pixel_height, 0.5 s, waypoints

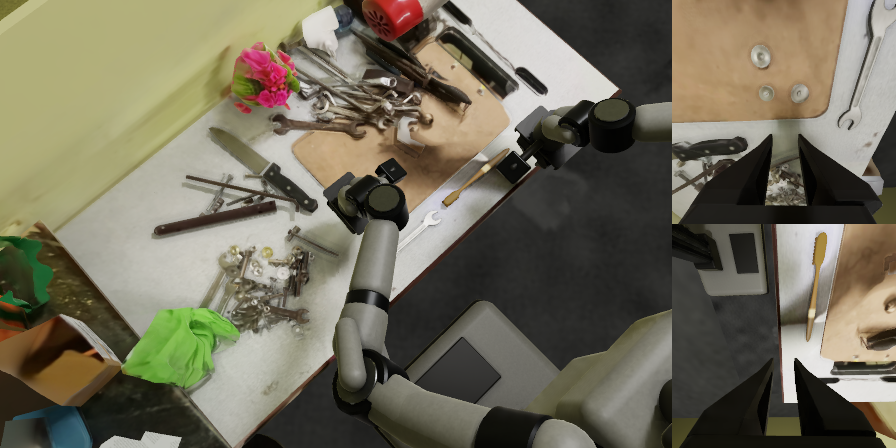R 363 1116 454, 0 100 0, -66 0 75, 24. L 31 1191 360, 0 100 0, 64 0 -77, 32. Camera 1238, 0 96 28, 100 0 0

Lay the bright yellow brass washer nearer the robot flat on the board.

R534156122500500500501 L267246043499475500499
